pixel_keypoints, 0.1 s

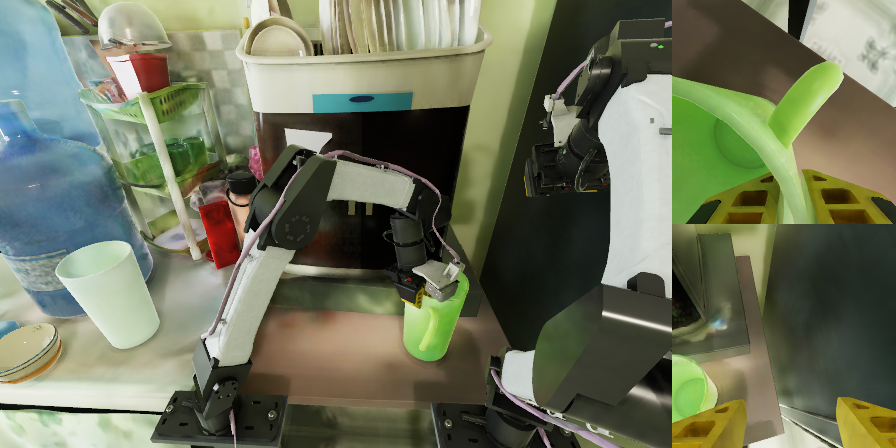R 350 -59 475, 34 27 90, 94 -6 -34, 47. L 172 161 630, 22 95 23, -84 30 -45, 9. Camera 559, -3 -86 -52

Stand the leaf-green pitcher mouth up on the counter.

R755387500696447501751441498 L561506460571592466576586463
